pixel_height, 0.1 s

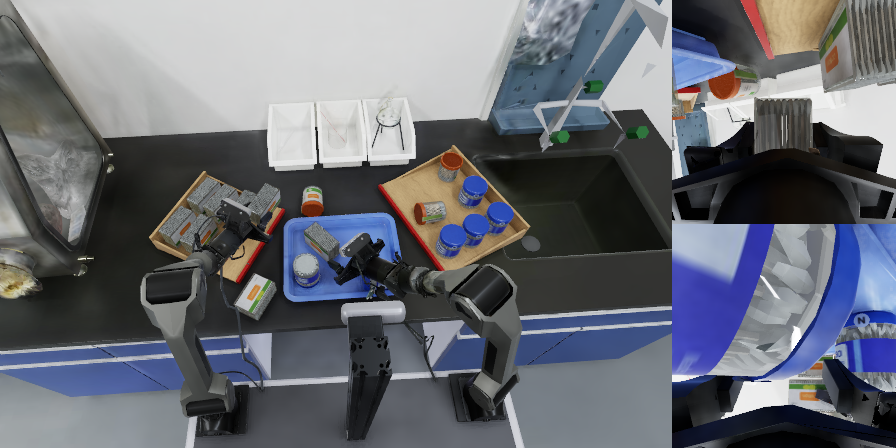R 12 957 535, -58 54 61, -72 2 -70, 72. L -224 912 645, 40 30 87, -88 -12 45, 46. Camera 1032, -1 83 55, 100 1 0

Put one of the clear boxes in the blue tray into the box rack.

R341252083503499504501 L258215108496498494483
